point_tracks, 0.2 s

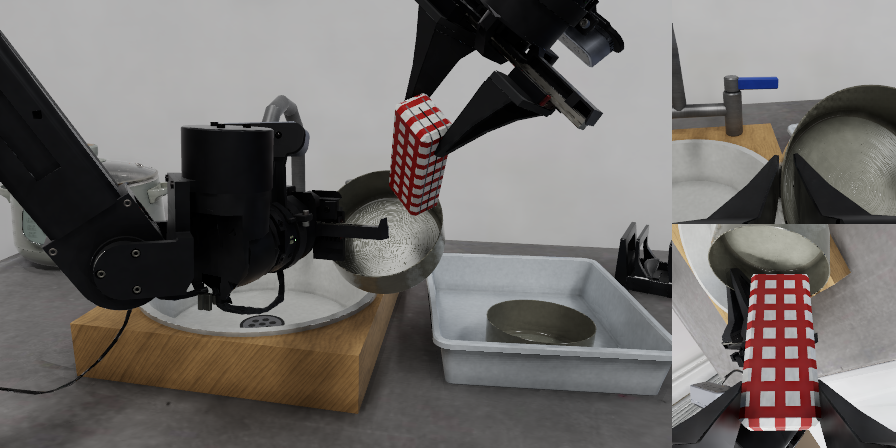R 70 -75 419, -55 67 50, 48 74 -47, 42. L -4 -9 556, 43 -16 89, 90 6 -42, 8. Camera 311, 0 -97 -26
0: (548.9, -19.9, 0.359)
1: (407.9, 97.0, 0.433)
2: (454.1, 151.6, 0.404)
10: (266.4, 237.3, 0.449)
11: (344.5, 216.2, 0.550)
12: (319.0, 214.6, 0.562)

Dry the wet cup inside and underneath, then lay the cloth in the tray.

0: (591.0, 3.4, 0.348)
1: (455.1, 130.5, 0.422)
2: (473.1, 149.7, 0.417)
10: (235.1, 226.8, 0.464)
11: (319.3, 227.6, 0.564)
12: (302.4, 229.8, 0.574)
